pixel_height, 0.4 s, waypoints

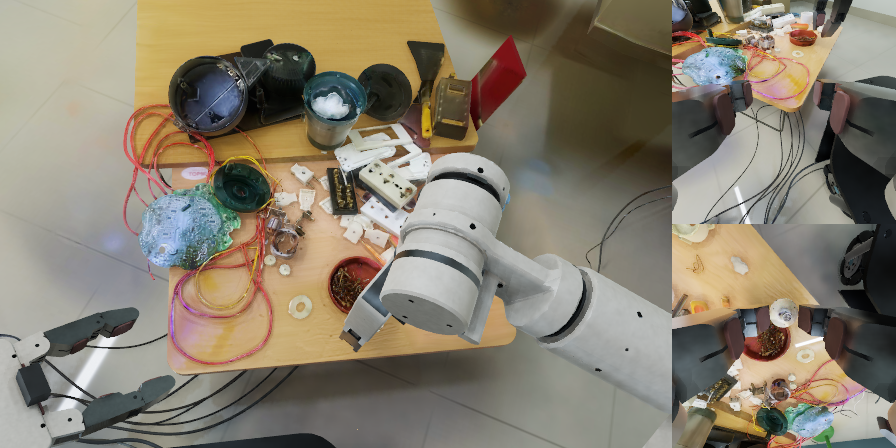R 148 771 199, 0 100 0, -67 0 -74, 42. L -192 749 135, 69 55 47, 56 0 -83, 102. Base. Camera 813, 11 90 43, 99 -12 0

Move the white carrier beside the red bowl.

R385326030500523500499 L146352063500500500500 B500500499
